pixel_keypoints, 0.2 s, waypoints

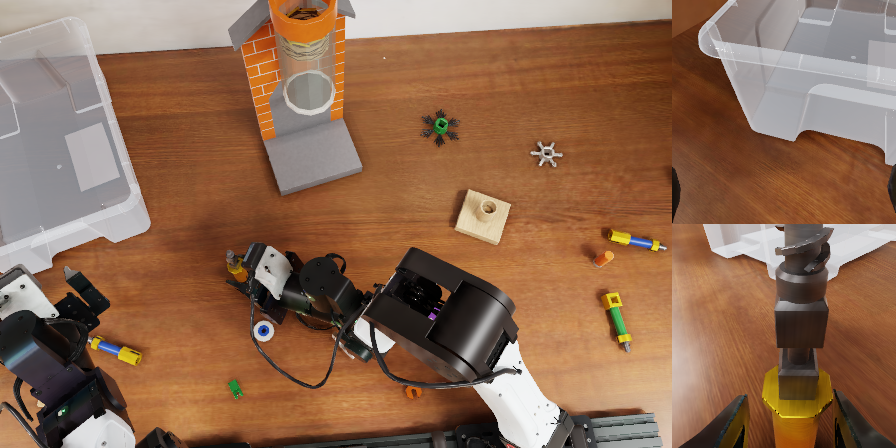R -154 77 887, -90 -24 37, 37 -86 34, 40. L -415 101 775, -58 -46 67, 76 -60 25, 99. Camera 893, 0 -37 -93

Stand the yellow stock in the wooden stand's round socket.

R470605499396595500411549498
